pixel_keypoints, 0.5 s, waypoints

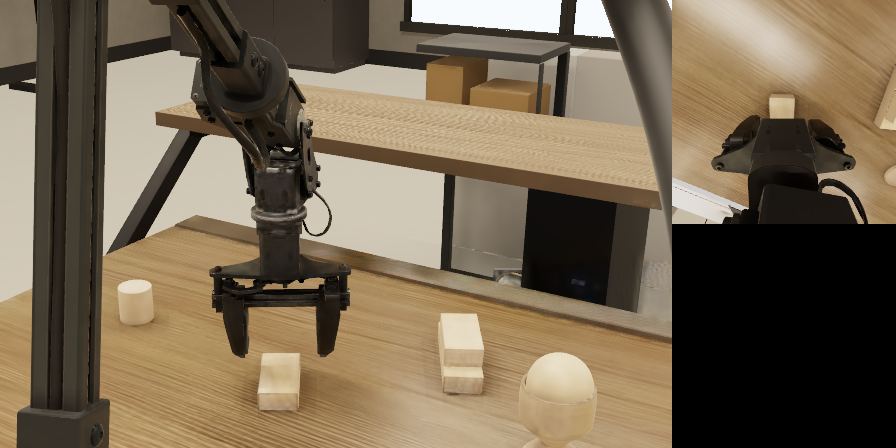R -40 85 673, 0 94 34, 100 -1 3, 51. Camera 352, 0 -94 -35

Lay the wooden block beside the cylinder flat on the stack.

R441491517396714518489714516
